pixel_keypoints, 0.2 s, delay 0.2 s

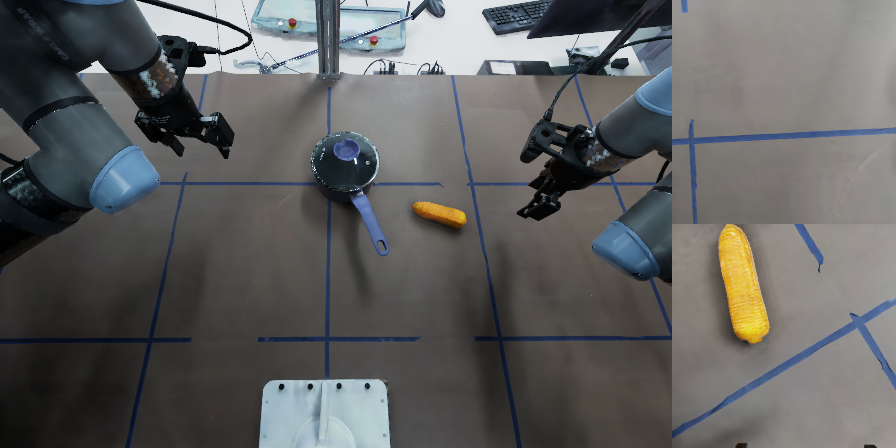R 419 -52 617, -1 35 94, 52 -80 30, 77. L -262 -141 564, 0 35 94, 100 6 -2, 87. Camera 695, 1 -35 -94

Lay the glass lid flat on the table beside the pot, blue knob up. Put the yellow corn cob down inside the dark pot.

R669428564635493553642442552 L444314536482381530427379527
